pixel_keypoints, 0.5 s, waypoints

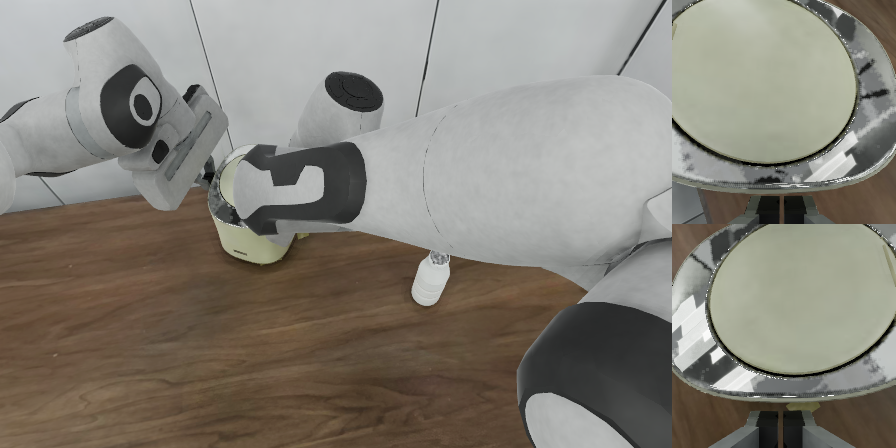R -70 -34 758, -32 41 85, 32 -80 50, 3. L -215 -75 784, 33 59 73, -31 80 -51, 2. Camera 752, 0 -54 -84

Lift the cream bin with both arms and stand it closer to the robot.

R472409496450473498454461495 L340357497378442499383430496
